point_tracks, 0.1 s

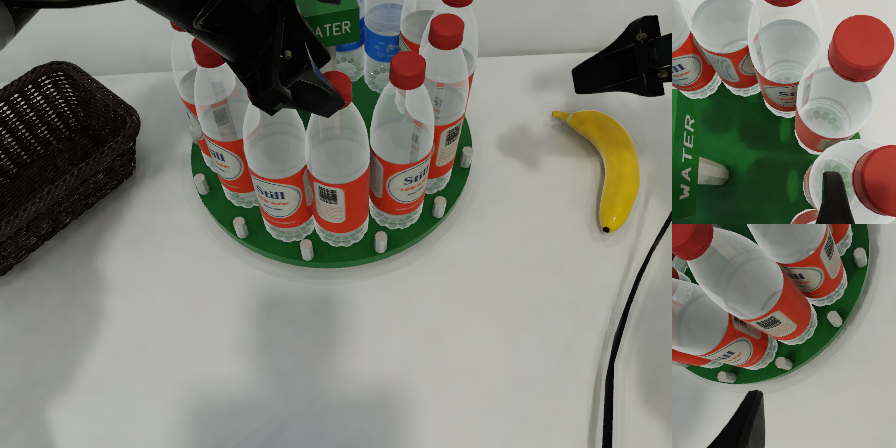R 244 -129 468, -50 4 87, 84 -21 50, 100. L -13 -121 458, 62 30 72, 21 83 -52, 46. Camera 587, -4 -54 -84
0: (800.7, 19.3, 0.364)
1: (582.0, 76.6, 0.438)
2: (665.7, 66.2, 0.498)
10: (204.4, -9.8, 0.371)
11: (328.5, 106.6, 0.441)
12: (312.6, 50.7, 0.476)

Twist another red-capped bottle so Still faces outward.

0: (800.6, 19.2, 0.364)
1: (581.9, 76.6, 0.438)
2: (665.5, 66.1, 0.498)
10: (218.6, 1.9, 0.382)
11: (335.3, 117.5, 0.450)
12: (323.6, 63.4, 0.484)
